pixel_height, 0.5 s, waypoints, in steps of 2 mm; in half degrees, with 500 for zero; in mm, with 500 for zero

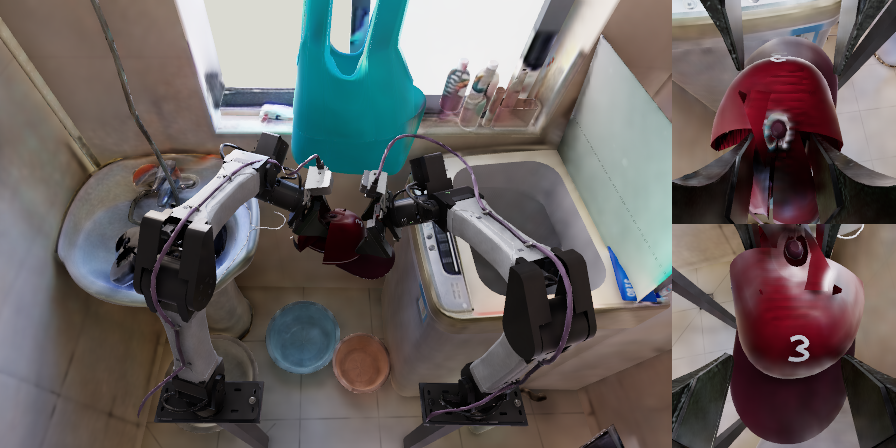R 70 720 478, -87 49 11, 16 6 98, 87. L -6 711 494, 89 44 -12, -12 -2 -99, 43. Camera 1664, 1 82 57, 100 -1 0

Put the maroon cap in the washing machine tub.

R361228475506501501444 L329223477501500499457
